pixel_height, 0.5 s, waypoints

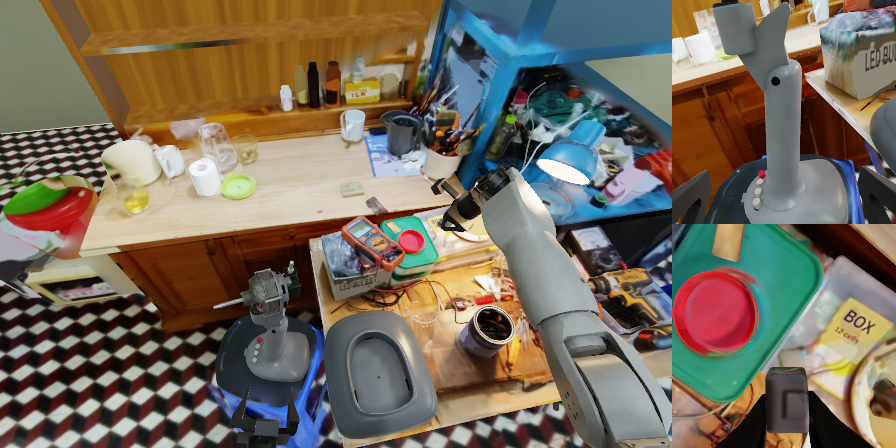R 310 714 578, -27 94 23, 65 0 76, 25. L -145 803 171, 0 11 99, 97 22 -3, 89. Base. Camera 929, 0 78 63, 100 0 0

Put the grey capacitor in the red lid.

R414229207500489501475 L269393125499500500500 B500500500
